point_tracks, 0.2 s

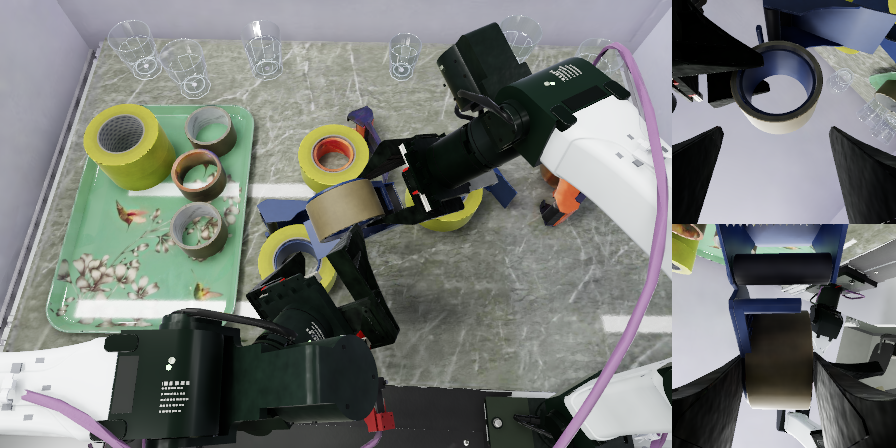R 44 -29 552, -61 34 71, 36 92 -13, 51. L -8 33 493, 43 -42 80, -73 36 58, 86. Camera 731, -2 -40 -92
0: (447.9, 157.0, 0.466)
1: (360.9, 174.7, 0.556)
2: (382.2, 226.7, 0.547)
10: (269.3, 316.5, 0.398)
11: (296.7, 267.7, 0.524)
12: (365.6, 236.9, 0.462)

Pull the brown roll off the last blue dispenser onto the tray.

0: (447.9, 157.0, 0.466)
1: (363.4, 180.9, 0.555)
2: (379.6, 220.3, 0.548)
10: (277.4, 296.0, 0.410)
11: (308.5, 255.0, 0.536)
12: (373.7, 221.7, 0.470)
